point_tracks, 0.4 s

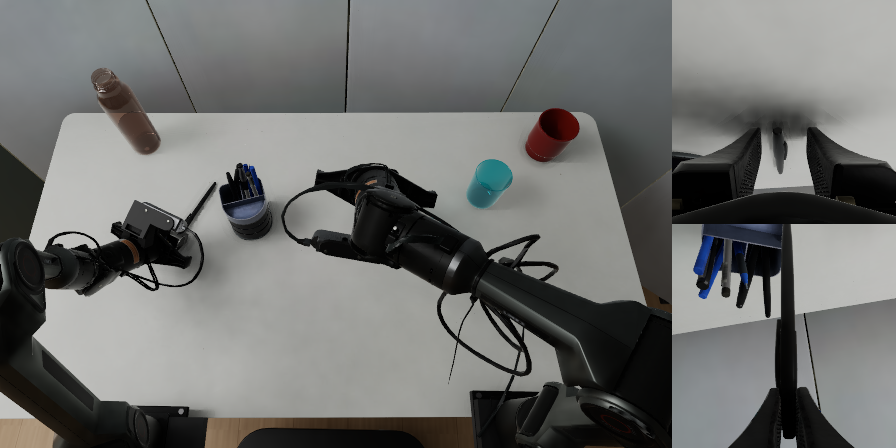R 55 -69 687, 3 -33 94, -98 -18 -3, 7. L -321 21 914, 28 -23 93, -90 -41 18, 33. Camera 863, 0 -40 -92
0: (377.5, 200.2, 0.574)
1: (381.7, 179.5, 0.688)
2: (363.7, 176.2, 0.687)
10: (132.3, 251.7, 0.802)
11: (163.4, 229.3, 0.918)
12: (185.6, 240.2, 0.909)

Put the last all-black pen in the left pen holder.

0: (369.7, 190.0, 0.574)
1: (376.2, 168.1, 0.685)
2: (362.9, 166.8, 0.686)
10: (134.8, 252.6, 0.806)
11: (165.7, 230.3, 0.923)
12: (188.0, 241.6, 0.913)
